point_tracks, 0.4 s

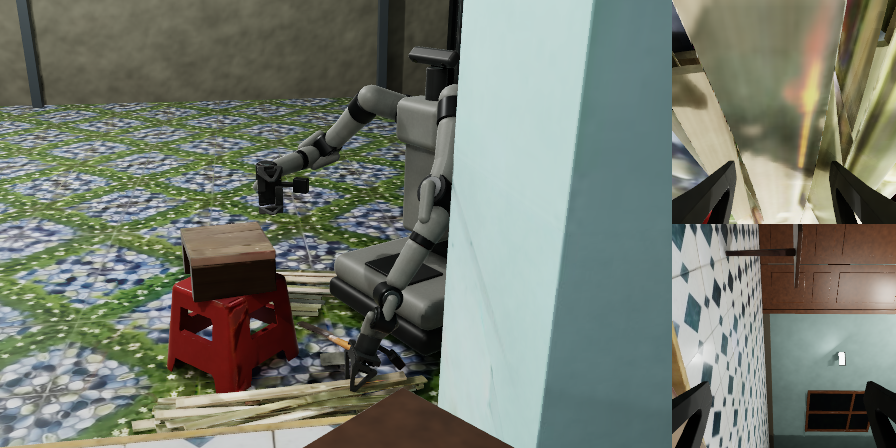R -169 -72 1778, 16 35 -92, 1 -94 -35, 88. L 40 399 1692, -37 92 16, 19 24 -95, 54. Camera 1032, 0 -94 -34
0: (269.1, 183.6, 1.889)
1: (272.7, 215.8, 1.797)
2: (271.6, 177.2, 1.760)
10: (369.6, 339.8, 1.674)
11: (355.1, 389.0, 1.657)
12: (348.7, 375.4, 1.728)

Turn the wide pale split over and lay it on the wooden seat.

0: (269.1, 183.6, 1.889)
1: (272.7, 215.9, 1.797)
2: (271.6, 177.1, 1.760)
10: (369.0, 339.6, 1.673)
11: (354.0, 388.8, 1.656)
12: (347.3, 374.9, 1.727)
